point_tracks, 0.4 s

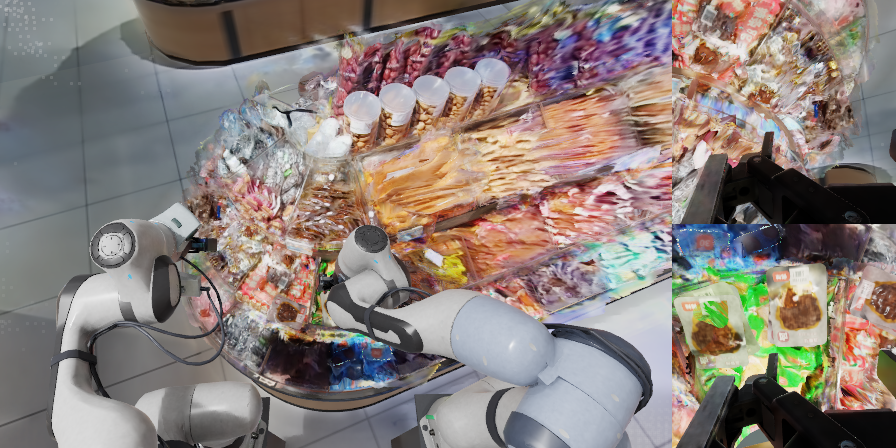R 8 184 1094, -18 46 87, -98 -2 -20, 76. L -344 51 936, -3 6 100, -100 1 -3, 88. Camera 2120, 1 -53 -85
0: (348.0, 275.7, 0.990)
1: (355.7, 290.2, 1.104)
2: (321.9, 290.6, 1.085)
10: (171.1, 245.4, 0.817)
11: (167.9, 245.8, 0.935)
12: (213.9, 245.2, 0.938)

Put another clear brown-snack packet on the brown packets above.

0: (344.5, 282.2, 1.050)
1: (351.0, 297.1, 1.163)
2: (319.0, 298.7, 1.139)
